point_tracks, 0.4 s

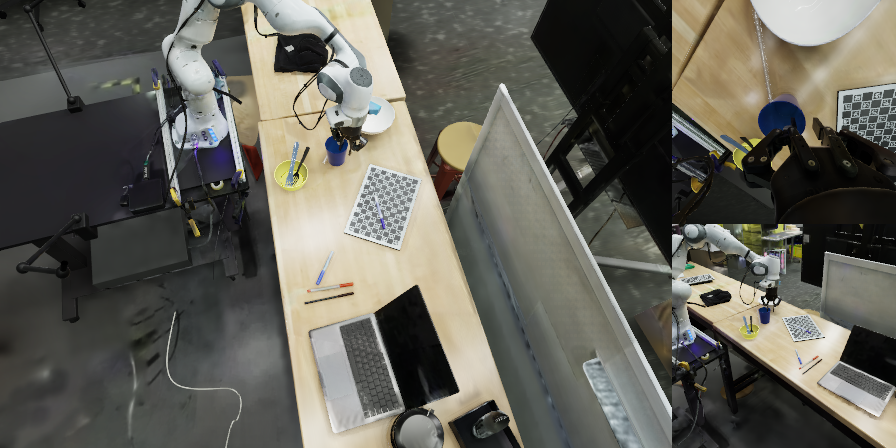R 36 -266 1580, -11 45 89, 87 48 -14, 35. Camera 1371, 0 -46 -89
0: (350.6, 127.6, 1.474)
1: (339.3, 145.7, 1.584)
2: (352.8, 152.8, 1.577)

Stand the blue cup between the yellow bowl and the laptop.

0: (349.9, 130.0, 1.483)
1: (343.6, 149.4, 1.593)
2: (348.6, 151.8, 1.590)
